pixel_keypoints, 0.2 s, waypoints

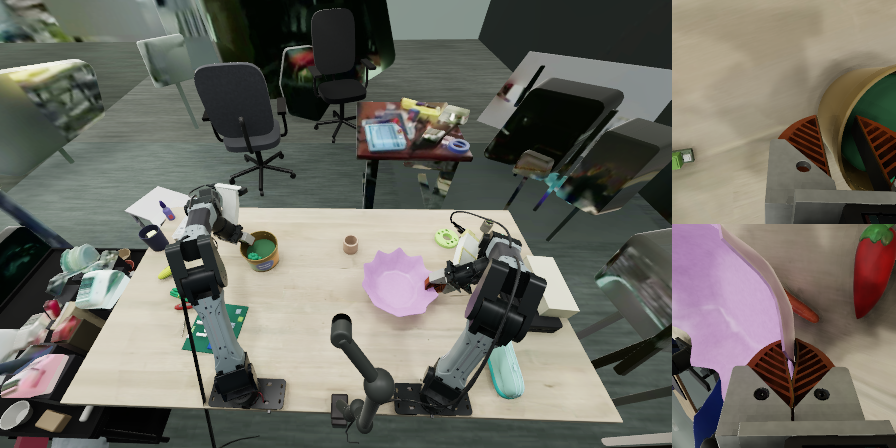R 293 203 851, -65 44 62, 75 52 42, 5. L -339 69 1002, 24 42 87, 92 19 -34, 32. Camera 877, -1 -66 -75

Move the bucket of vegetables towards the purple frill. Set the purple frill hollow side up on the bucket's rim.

R628578500591594503594597498 L390508500414530502405526498
